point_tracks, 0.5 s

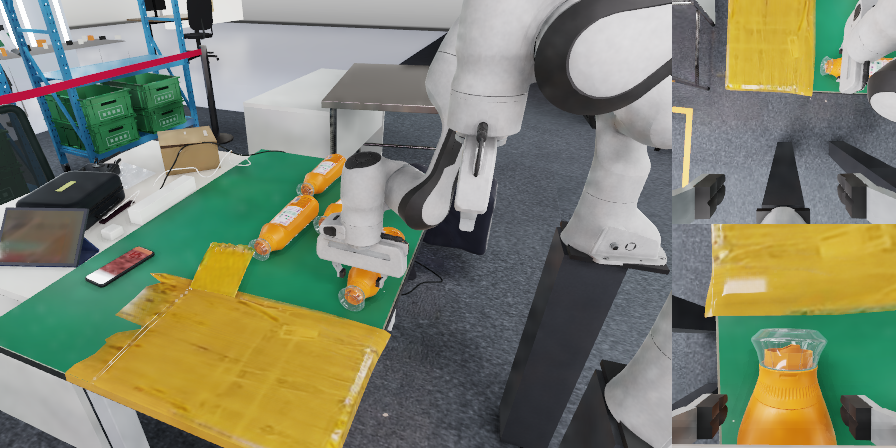R 55 120 933, 1 87 50, -91 -19 36, 78. L 184 -26 570, 1 87 49, 32 -47 82, 78. Camera 639, 0 -86 -51
0: (361.5, 231.7, 0.873)
1: (381.0, 282.6, 0.915)
2: (340.5, 272.1, 0.950)
10: (483.7, 119.0, 0.511)
11: (471.3, 191.1, 0.610)
12: (467.2, 222.0, 0.530)

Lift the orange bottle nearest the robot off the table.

0: (360.2, 240.7, 0.885)
1: (378.9, 290.6, 0.928)
2: (339.4, 279.0, 0.964)
